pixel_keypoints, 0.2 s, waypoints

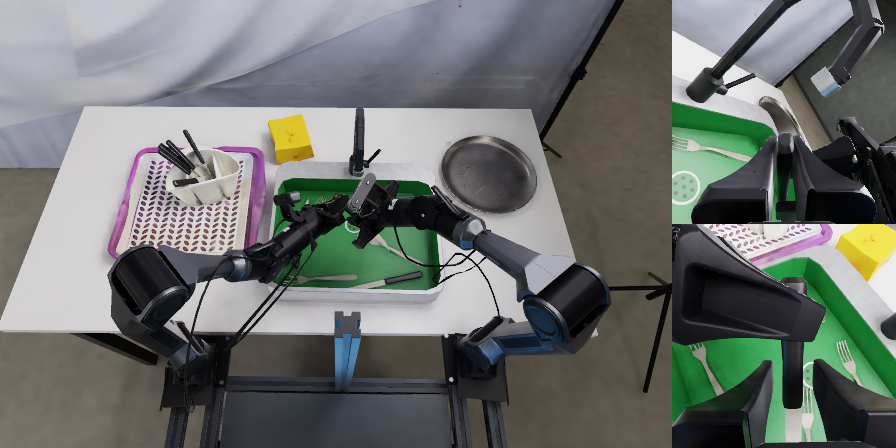R 45 -22 909, -54 1 84, 50 -80 33, 30. L 11 -49 897, 69 -56 45, 55 0 -83, 10. Camera 974, 0 -47 -88

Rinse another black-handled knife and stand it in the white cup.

R566482470522501471535470474 L465513501508467506502466496
